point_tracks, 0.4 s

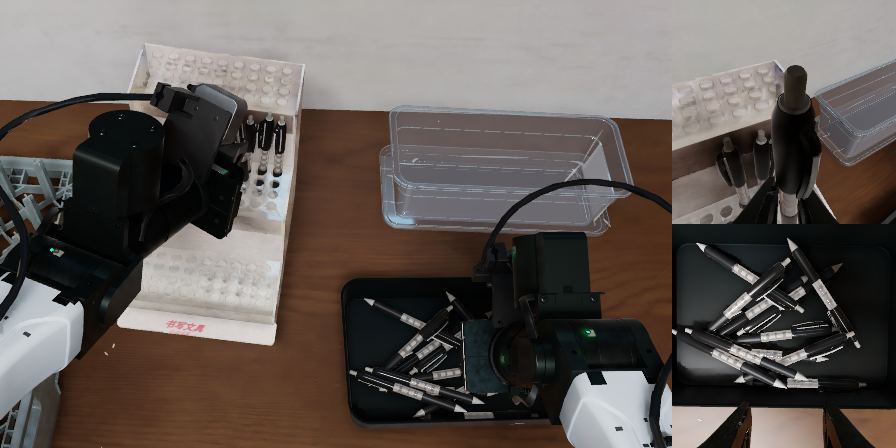R 160 134 789, -11 15 98, 99 -1 11, 33. L -99 -73 750, 45 -48 76, 86 47 -21, 9. Camera 879, 9 -54 -84
0: (532.5, 355.9, 0.671)
1: (466.0, 354.7, 0.786)
2: (515.5, 353.0, 0.792)
10: (159.1, 205.3, 0.659)
11: (247.9, 156.0, 0.747)
12: (223.1, 142.5, 0.753)

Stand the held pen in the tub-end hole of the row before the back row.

0: (533.1, 356.1, 0.670)
1: (465.9, 354.5, 0.786)
2: (516.6, 352.8, 0.791)
10: (196.3, 192.3, 0.690)
11: (276.9, 146.9, 0.778)
12: (261.0, 137.3, 0.782)
